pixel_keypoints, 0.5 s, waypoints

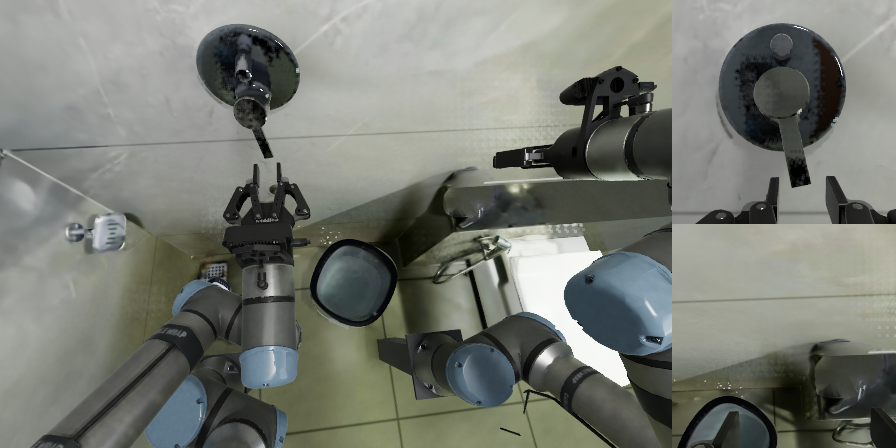R 339 -119 524, -8 -14 99, 100 -6 7, 88. L -117 -91 483, -9 -94 34, 99 -7 8, 35. Camera 1457, 6 -35 -94

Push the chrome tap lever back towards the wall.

L433502515439407512427407518
